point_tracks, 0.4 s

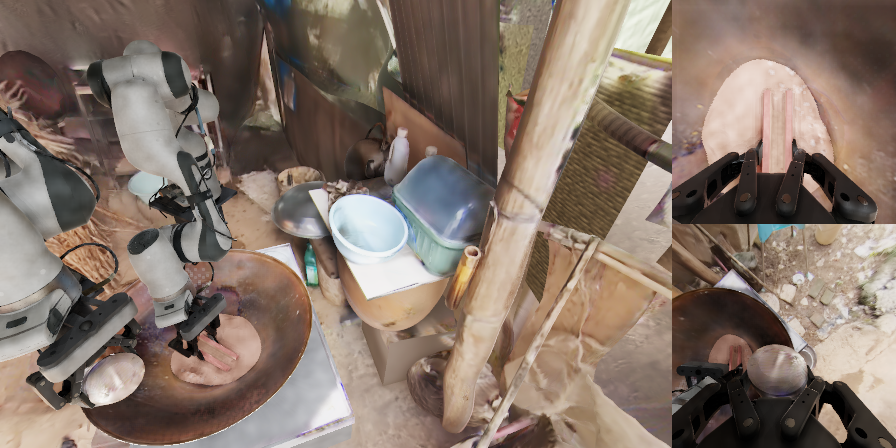R -360 253 576, 15 81 56, -42 57 -71, 82. L -335 324 925, 20 83 52, -50 54 -68, 47. Camera 907, 0 -78 -63
0: (71.6, 332.7, 0.509)
1: (139.6, 353.9, 0.613)
2: (85.0, 409.6, 0.540)
10: (188.2, 316.3, 0.863)
11: (197.5, 358.8, 0.902)
12: (216.6, 338.8, 0.947)

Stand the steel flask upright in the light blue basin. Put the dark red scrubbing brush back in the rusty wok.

0: (71.6, 332.8, 0.509)
1: (129.9, 363.9, 0.598)
2: (96.9, 397.6, 0.555)
10: (188.5, 315.2, 0.863)
11: (191.4, 364.5, 0.887)
12: (222.6, 331.9, 0.961)
